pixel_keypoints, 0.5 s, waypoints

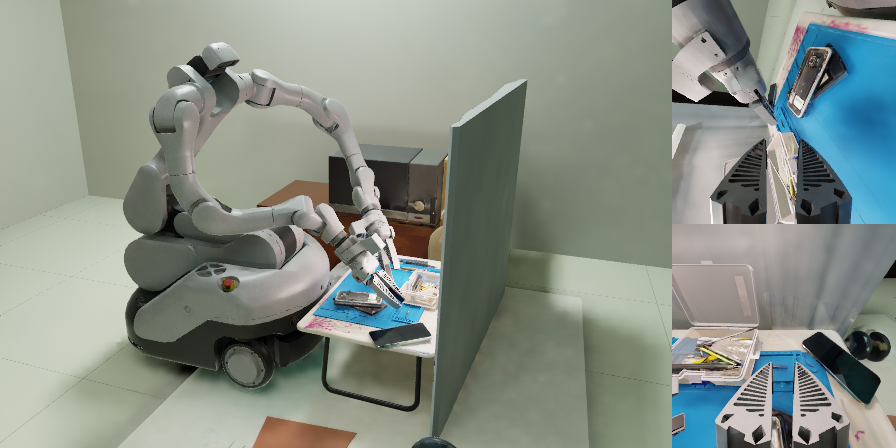R 184 228 1770, 69 73 -4, -38 32 -87, 37. L 180 152 1889, 23 75 -62, -23 67 71, 57. Camera 867, 0 -94 -34

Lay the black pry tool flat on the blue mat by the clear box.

R531569485561604493556621484 L548523505555576506561558508
